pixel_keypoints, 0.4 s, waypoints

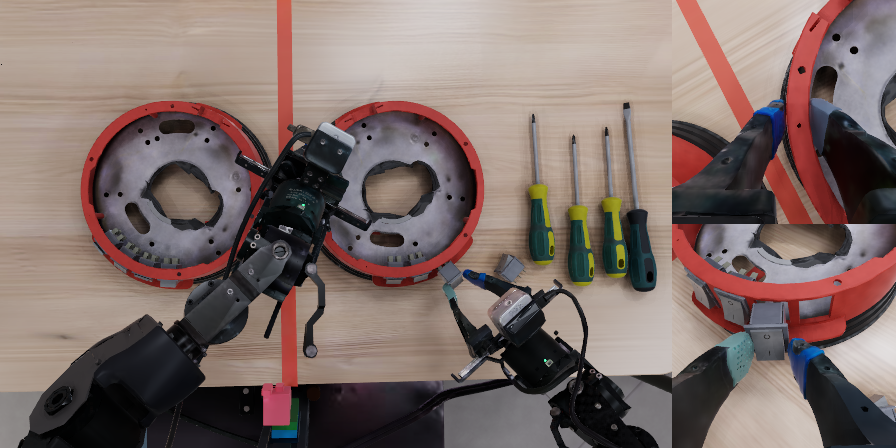R 150 73 745, -59 -61 53, 76 -64 12, 25. L -19 -85 742, 21 -61 76, 88 46 13, 13. Camera 808, 4 0 -100

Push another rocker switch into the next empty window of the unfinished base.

R690691506611594508623579504 L460491509492412509477400512
